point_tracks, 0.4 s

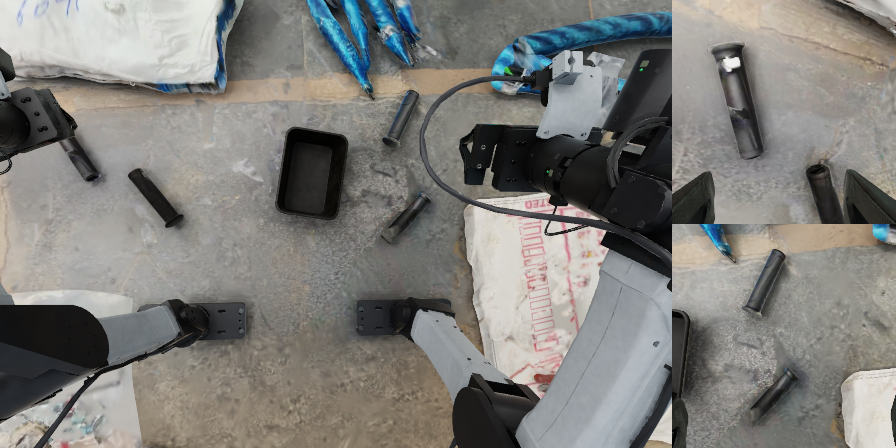R 214 -100 438, -11 -41 91, 99 -1 12, 98. L -441 -144 522, -20 -20 96, 92 -38 12, 65. Camera 714, 11 -6 -99
0: (572.1, 170.9, 0.329)
1: (459.2, 144.9, 0.431)
2: (545.7, 146.9, 0.445)
10: (-15.1, 122.6, 0.407)
11: (74.5, 119.8, 0.527)
12: (17.6, 139.3, 0.517)

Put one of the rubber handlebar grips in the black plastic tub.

10: (-17.1, 121.3, 0.441)
11: (64.2, 123.6, 0.562)
12: (19.3, 145.1, 0.553)
